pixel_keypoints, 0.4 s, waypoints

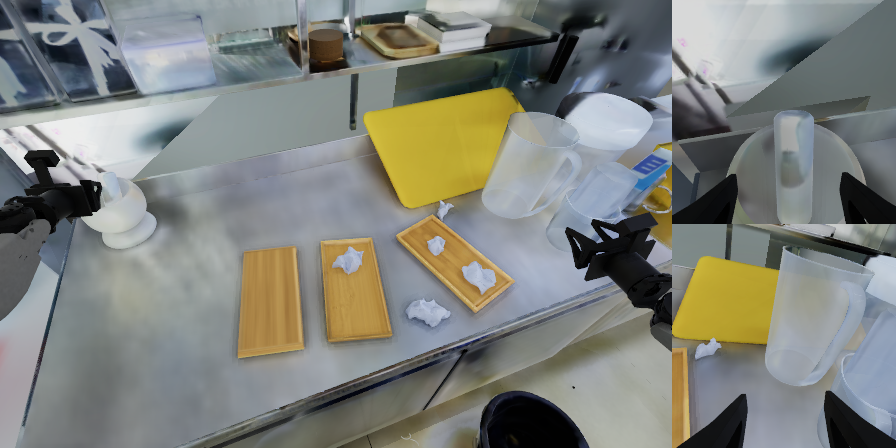R 483 10 647, -14 -63 76, 96 -28 -5, 48. L -566 -80 743, -14 -43 89, 99 -7 12, 61. Base. Head -4 47. Camera 683, 0 -68 -74

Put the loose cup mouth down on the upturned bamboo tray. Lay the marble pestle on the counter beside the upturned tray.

R829565490752506490789492497 L215478500270445501228449500 B500500500
